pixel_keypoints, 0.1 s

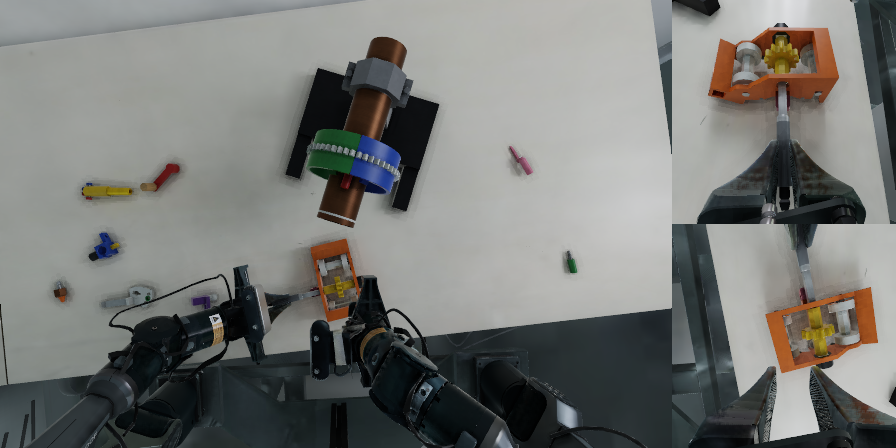R 37 156 582, -16 -5 99, 0 -100 -5, 31. L -101 146 643, 68 -11 72, 23 97 -7, 12. Camera 696, -1 -2 -100

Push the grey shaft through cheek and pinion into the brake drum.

R545677509521664503528617511 L389645500448622500446607499
